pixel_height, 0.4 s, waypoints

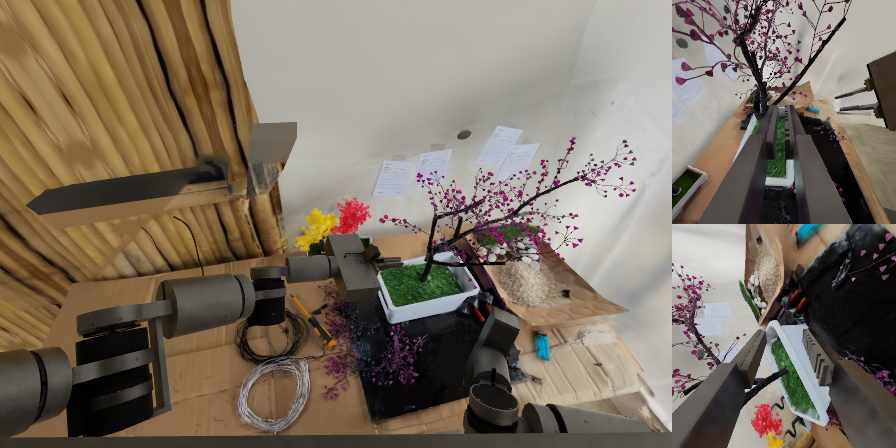R 334 688 313, 40 63 66, -33 78 -54, 31. L 130 590 426, 93 27 26, 27 -1 -96, 6. Base. Camera 911, -1 73 68, 100 1 0

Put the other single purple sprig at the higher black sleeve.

R489329224464445441499 L396262321500500500500
